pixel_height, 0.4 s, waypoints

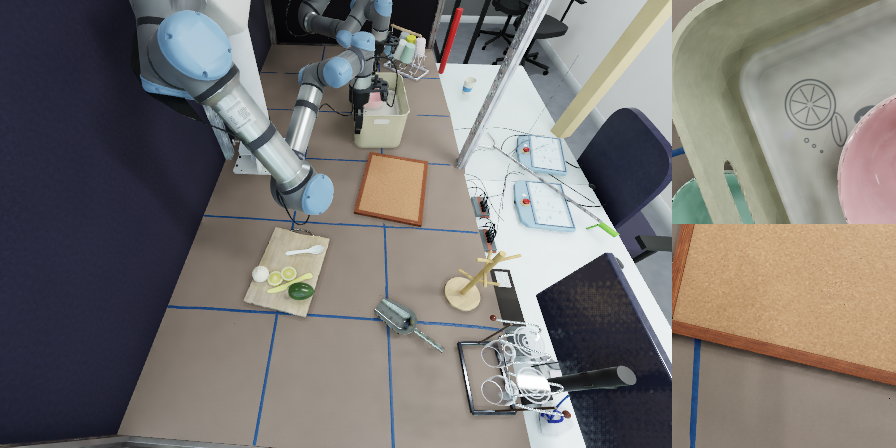R 81 722 943, 0 100 -1, -1 -1 -100, 74. L 199 796 1491, 0 99 12, -36 11 -93, 35. Camera 1037, 0 83 56, 100 0 0

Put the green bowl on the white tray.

R357127315500500500501 L371060248487508503500
